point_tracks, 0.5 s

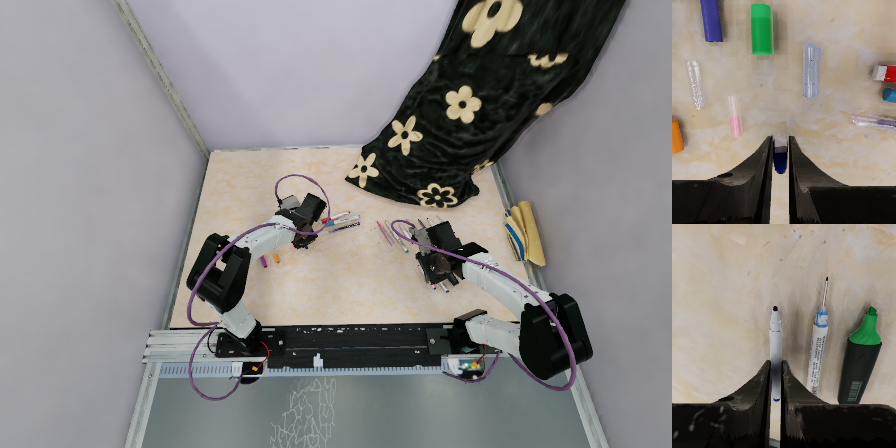R 285 166 975, -15 23 96, 89 -39 23, 8. L -109 54 1041, -17 3 99, 89 -43 16, 13. Camera 963, -3 -50 -87
0: (447.2, 274.8, 0.859)
1: (424.5, 279.5, 0.972)
2: (432.0, 275.6, 0.978)
10: (305.5, 241.1, 0.922)
11: (307.4, 238.1, 1.043)
12: (298.5, 242.4, 1.038)

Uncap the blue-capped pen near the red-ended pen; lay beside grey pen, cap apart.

0: (444.9, 276.2, 0.881)
1: (424.6, 279.2, 0.995)
2: (429.9, 276.5, 0.999)
10: (305.6, 246.2, 0.949)
11: (304.1, 244.1, 1.068)
12: (298.7, 246.5, 1.064)
